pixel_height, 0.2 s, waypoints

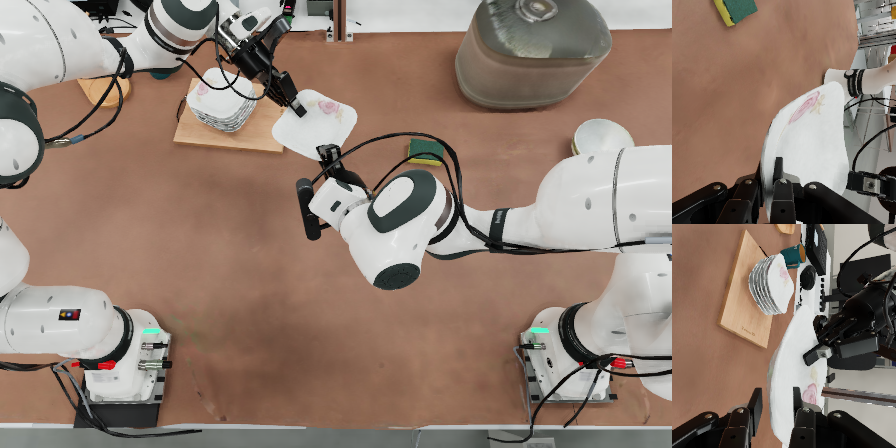R -34 722 428, -34 43 84, -10 -90 43, 30. L -91 742 555, 64 57 -51, 41 -82 -41, 10. Camera 1032, -1 93 36, 100 1 0

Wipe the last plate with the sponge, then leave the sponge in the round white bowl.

R340163310491503499540 L295108291504487497490
